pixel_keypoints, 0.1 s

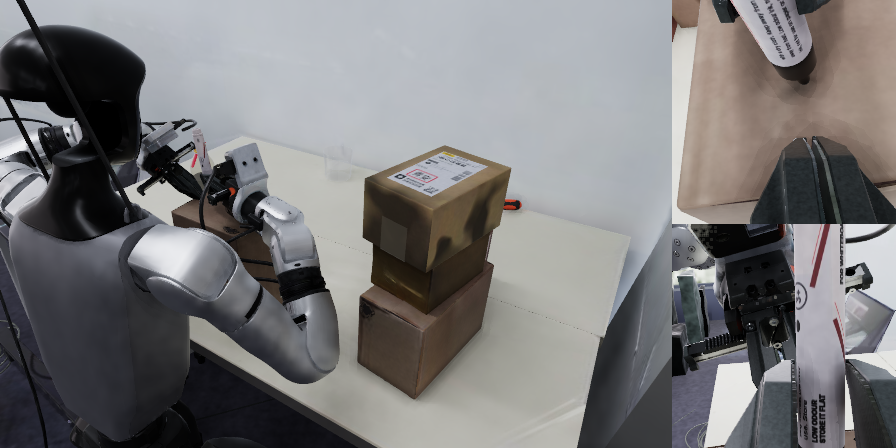R -201 -77 779, -74 -47 48, 66 -38 65, 15. L -233 -50 816, 76 65 -11, -58 58 -57, 0. Camera 595, 1 -86 -51

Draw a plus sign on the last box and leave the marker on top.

R435486488380438496390432484 L312392502357465503366456503
